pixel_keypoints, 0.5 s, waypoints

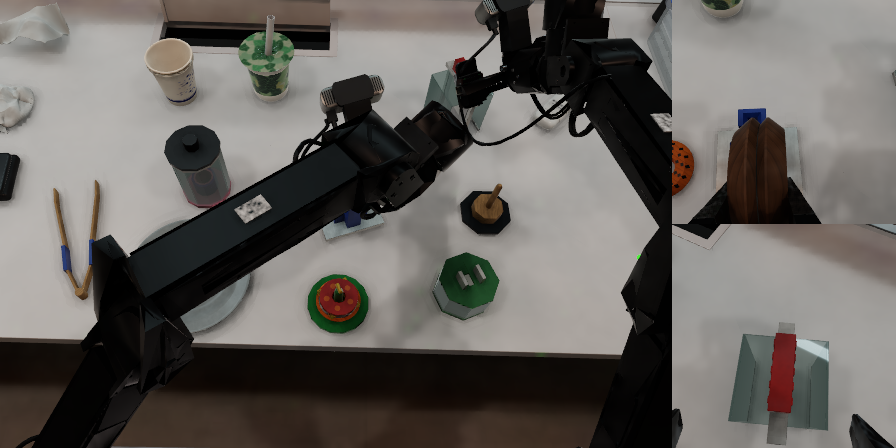R 215 -221 772, -32 -26 91, 91 -34 23, 83. L 26 -91 711, -17 -28 94, 96 -28 10, 26. Camera 737, 2 -47 -88

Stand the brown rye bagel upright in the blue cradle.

R695272510613289516677262510 L543426502529391499501402496
